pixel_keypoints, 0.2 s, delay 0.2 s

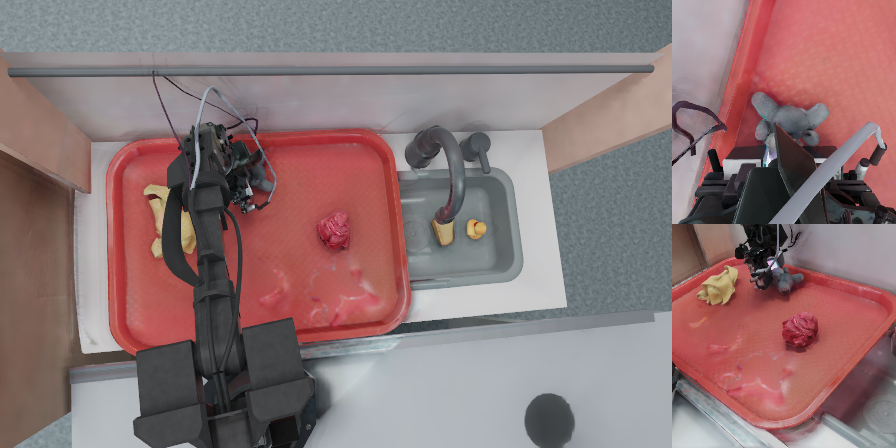R -138 -66 662, 0 7 100, 40 91 -6, 21. Camera 760, 16 -14 -98

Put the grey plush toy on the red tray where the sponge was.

R379404502391400503409459501
